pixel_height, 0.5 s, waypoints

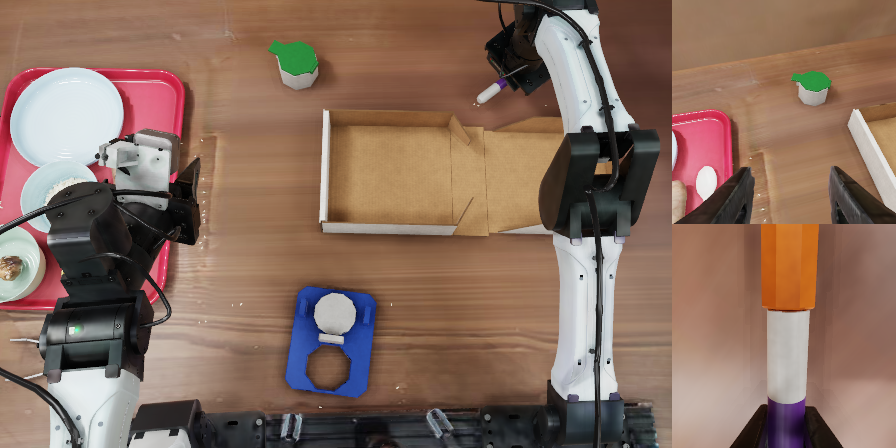R 281 869 516, 7 98 19, 62 11 -78, 15. L -190 646 267, 19 45 87, 98 0 -22, 36. Camera 905, -1 96 29, 100 1 0

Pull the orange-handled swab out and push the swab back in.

R511076035500500500485 L179165259500500500499
